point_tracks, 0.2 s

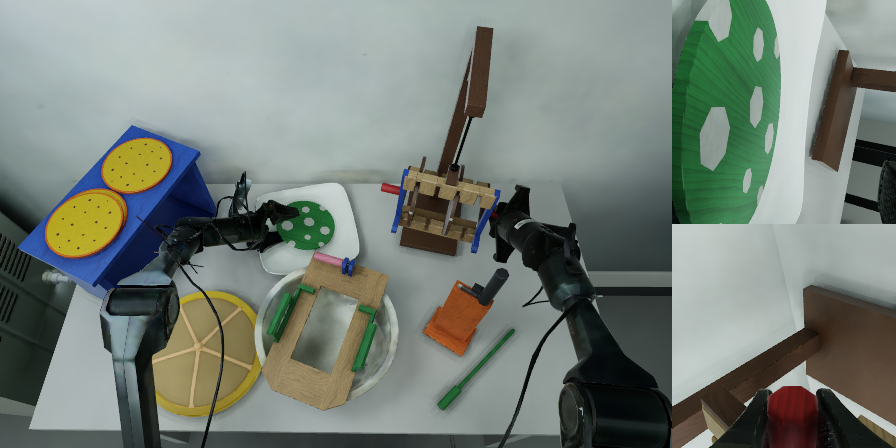R 318 -20 884, -2 -29 96, -21 94 28, 17. L -111 1 1026, 83 -9 55, 39 -61 -69, 80. Camera 944, -2 -51 -86
0: (523.4, 232.4, 0.769)
1: (500.9, 204.8, 0.879)
2: (495.1, 222.7, 0.889)
10: (236.7, 229.4, 0.960)
11: (294.1, 210.6, 0.991)
12: (280.4, 237.6, 1.060)

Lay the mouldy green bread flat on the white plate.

0: (523.4, 232.4, 0.769)
1: (499.5, 209.0, 0.881)
2: (496.4, 218.7, 0.887)
10: (225.6, 232.4, 0.952)
11: (283.8, 213.3, 0.984)
12: (270.3, 240.2, 1.053)
